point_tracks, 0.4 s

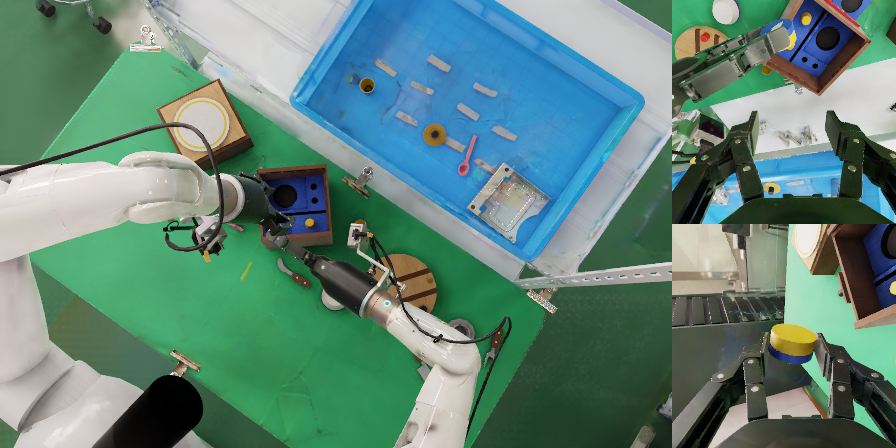R -114 29 1290, -75 -47 46, 34 32 89, 43. L -101 -31 1183, 27 3 96, -59 -79 19, 62. Camera 1539, 0 -16 -99
0: (323.7, 269.6, 1.235)
1: (271.1, 234.0, 1.262)
2: (284.6, 243.6, 1.318)
10: (253.4, 202.8, 1.067)
11: (266.7, 189.2, 1.191)
12: (292.7, 224.7, 1.175)

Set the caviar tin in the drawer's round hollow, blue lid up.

0: (324.0, 269.7, 1.233)
1: (279.5, 228.5, 1.273)
2: (277.1, 248.3, 1.302)
10: (254.2, 203.1, 1.064)
11: (267.4, 187.0, 1.186)
12: (293.6, 223.3, 1.172)
